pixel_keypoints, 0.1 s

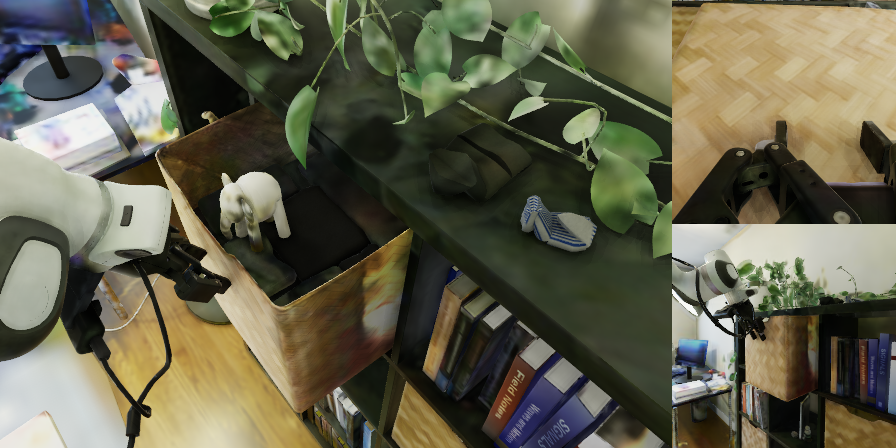R -166 61 665, 42 31 85, -62 -59 52, 59. Camera 778, 0 -65 -76

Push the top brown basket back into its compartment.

R336511523415577520384520521
